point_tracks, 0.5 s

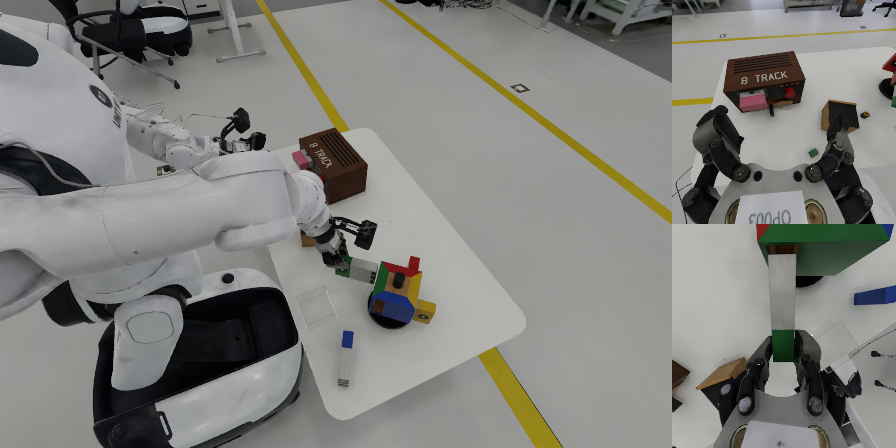R 20 102 874, 42 66 62, -30 75 -59, 28. L -200 -213 991, 91 -4 40, 29 75 -59, 120. Camera 865, 0 -62 -78
0: (323.7, 233.2, 0.799)
1: (345.9, 254.7, 0.888)
2: (340.8, 269.3, 0.860)
10: (229.5, 152.4, 0.943)
11: (274.7, 169.3, 0.949)
12: (266.8, 140.8, 1.033)

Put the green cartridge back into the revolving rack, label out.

0: (329.4, 235.0, 0.797)
1: (350.3, 258.9, 0.880)
2: (347.0, 268.5, 0.861)
